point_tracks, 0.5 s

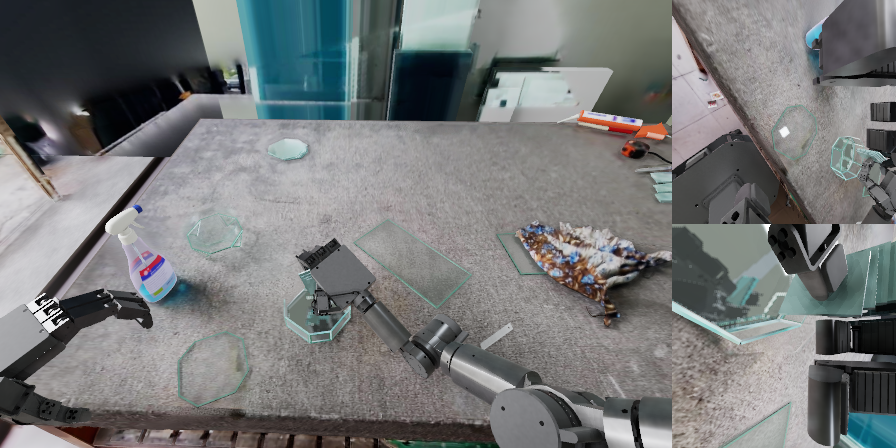R -43 137 766, -30 39 87, 17 92 -36, 0, tips -62 -90 110, -63 -102 126, -32 -96 100, -6 -90 64. L -368 222 499, 36 72 59, 16 -67 73, 123, tips -61 49 146, -92 187 127, -70 213 122, -11 105 32. Base. Camera 697, -1 -72 -69
0: (332.4, 267.3, 0.661)
1: (317.4, 277.0, 0.769)
2: (318.7, 285.2, 0.762)
3: (-0.062, -0.090, 0.110)
4: (-0.063, -0.102, 0.126)
5: (-0.032, -0.096, 0.100)
6: (-0.006, -0.090, 0.064)
10: (28.8, 324.8, 0.428)
11: (128.7, 324.9, 0.551)
12: (64.5, 417.0, 0.447)
13: (-0.061, 0.049, 0.146)
14: (-0.092, 0.187, 0.127)
15: (-0.070, 0.213, 0.122)
16: (-0.011, 0.105, 0.032)
base: (0.000, 0.000, 0.000)

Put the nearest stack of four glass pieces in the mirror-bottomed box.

0: (332.9, 268.3, 0.666)
1: (317.9, 277.8, 0.774)
2: (319.1, 285.9, 0.767)
5: (-0.032, -0.096, 0.099)
10: (29.0, 325.0, 0.428)
11: (128.9, 324.8, 0.552)
12: (64.5, 417.3, 0.447)
base: (0.000, 0.000, 0.001)
